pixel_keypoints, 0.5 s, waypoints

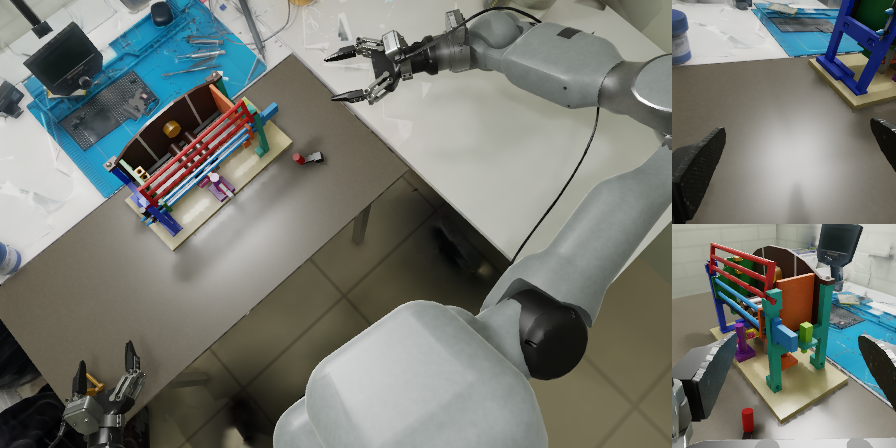R -9 -264 965, -97 20 12, -16 -95 26, 80. L -399 223 923, -25 -75 61, 91 -40 -11, 89. Camera 1074, 0 -26 -96

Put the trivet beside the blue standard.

R559262500 L311867568289766544252843527
